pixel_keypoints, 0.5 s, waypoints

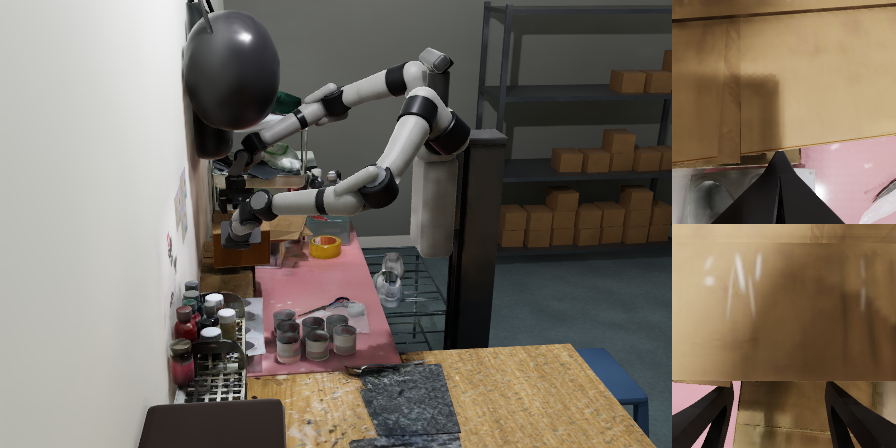R -284 -8 1991, 11 97 -24, -97 6 -23, 57. L -253 59 1860, -7 43 90, 99 -4 10, 0. Camera 897, 0 -94 -34

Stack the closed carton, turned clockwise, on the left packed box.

R396444485413501481383503481 L393498507402524507395524508
